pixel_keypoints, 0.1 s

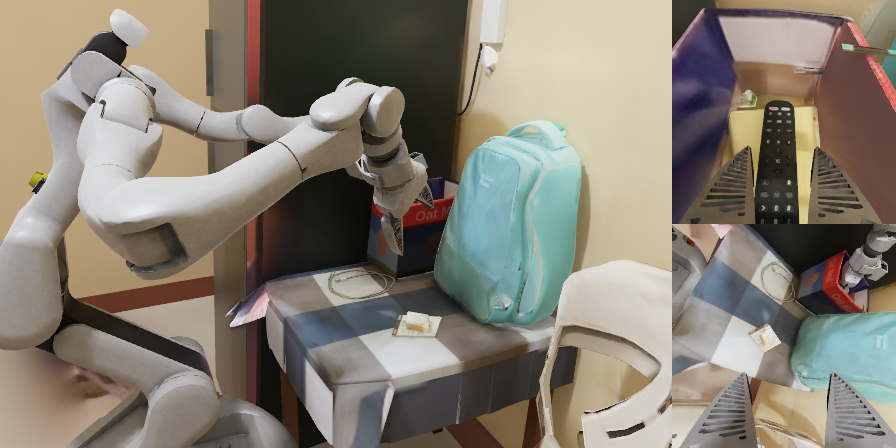R 149 5 1000, 32 51 80, 55 -78 28, 104. L 270 -11 1591, 50 67 55, 50 29 -82, 80. Camera 678, 0 -94 -34

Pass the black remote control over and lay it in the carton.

R563452500559544499594465501 L570452504599499502576483507
